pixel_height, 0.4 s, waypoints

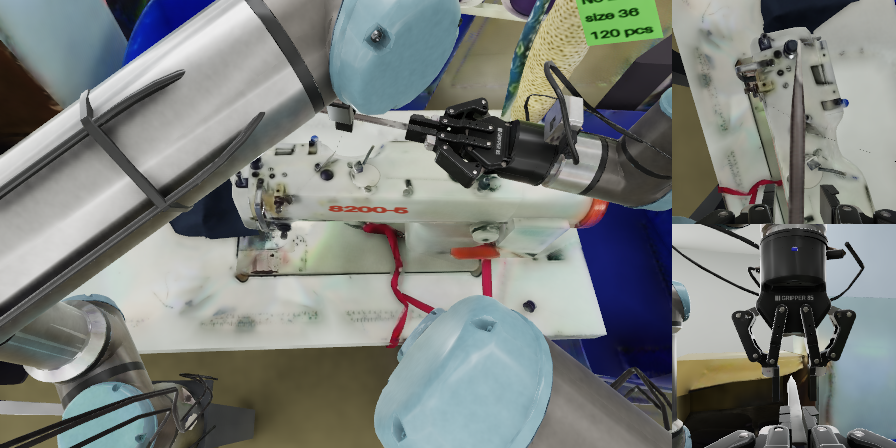R 113 419 341, -97 -1 25, 25 0 97, 12. L 24 415 366, 0 100 0, 24 0 97, 36. Camera 851, 2 90 44, 100 -2 0

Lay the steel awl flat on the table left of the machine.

R417129433500500500488 L349112436500500500464
